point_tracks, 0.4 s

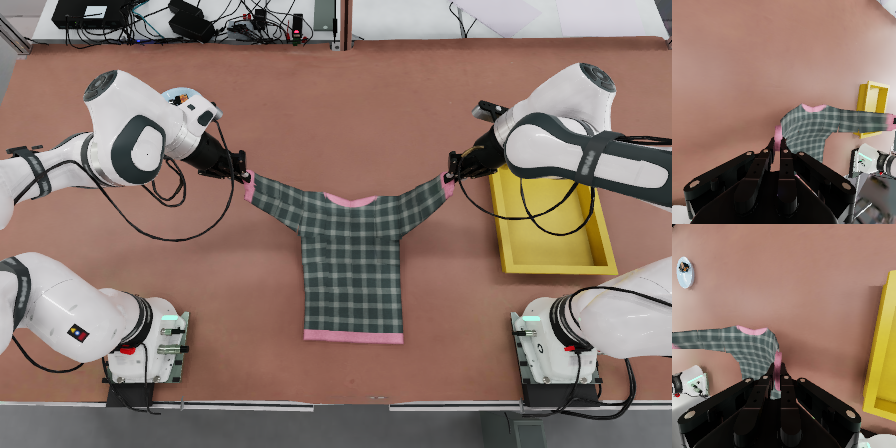R 272 -109 879, -40 33 86, 92 13 37, 11. L -218 -110 877, 44 30 85, 90 -17 -40, 11. Camera 1038, -1 -36 -93
0: (488.8, 152.8, 0.776)
1: (445.6, 176.8, 0.873)
2: (456.3, 179.1, 0.885)
10: (206.5, 153.8, 0.775)
11: (249.0, 175.8, 0.870)
12: (238.3, 178.8, 0.883)

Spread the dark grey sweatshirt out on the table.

0: (476.6, 143.1, 0.840)
1: (438.0, 166.3, 0.937)
2: (444.2, 168.0, 0.945)
10: (221.8, 145.7, 0.840)
11: (258.0, 168.0, 0.937)
12: (251.5, 169.8, 0.945)
